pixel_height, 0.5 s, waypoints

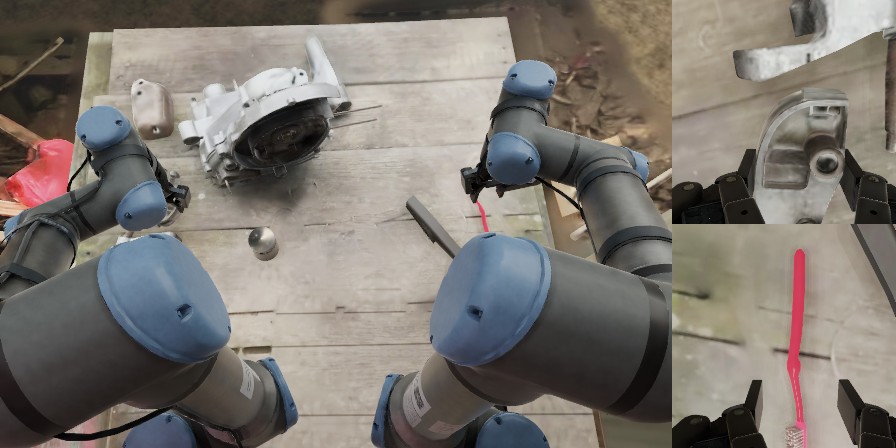R 318 909 410, 5 98 -20, -98 0 -22, 53. L -360 936 399, 0 100 0, -98 0 20, 57. Camera 979, 0 94 35, 100 0 0

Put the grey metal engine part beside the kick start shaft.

R487194070500500500501 L171208019499499500459
